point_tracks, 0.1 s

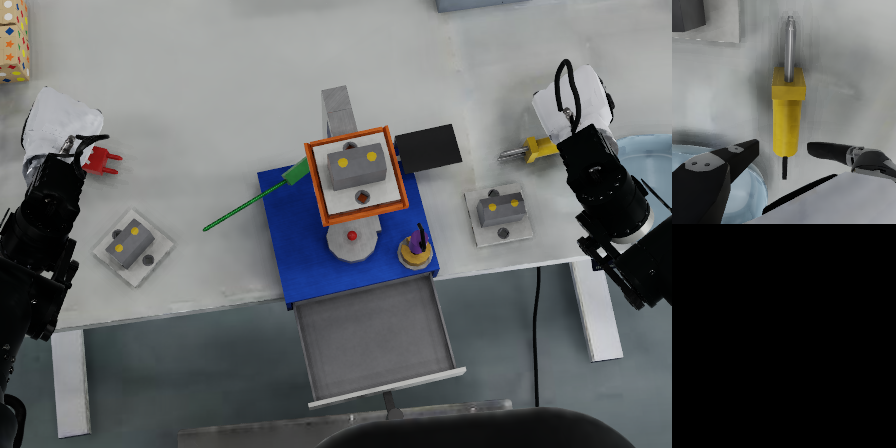R 285 -110 1216, 13 25 96, -28 -92 28, 34, tips -15 117 192, -16 177 201, -26 128 150, -48 134 144, -69 139 137. L -330 -87 1229, 0 29 96, 23 -93 28, 31, tips 57 129 192, 60 183 201, 60 136 146, 80 139 136, 101 145 128. Camera 1181, 0 -29 -96
0: (572.9, 100.8, 1.101)
1: (570.6, 155.5, 1.209)
2: (556.0, 117.0, 1.224)
3: (-0.015, 0.117, 0.192)
4: (-0.016, 0.177, 0.201)
5: (-0.026, 0.128, 0.150)
6: (-0.048, 0.134, 0.144)
7: (-0.069, 0.139, 0.137)
10: (49.2, 118.0, 1.114)
11: (81.6, 137.0, 1.236)
12: (69.3, 173.8, 1.221)
13: (0.057, 0.129, 0.192)
14: (0.060, 0.183, 0.201)
15: (0.060, 0.136, 0.146)
16: (0.080, 0.139, 0.136)
17: (0.101, 0.145, 0.128)

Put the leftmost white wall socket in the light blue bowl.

0: (572.0, 100.0, 1.099)
1: (569.4, 156.7, 1.206)
2: (553.4, 114.4, 1.223)
10: (49.2, 118.3, 1.114)
11: (79.8, 143.2, 1.234)
12: (71.6, 167.8, 1.224)
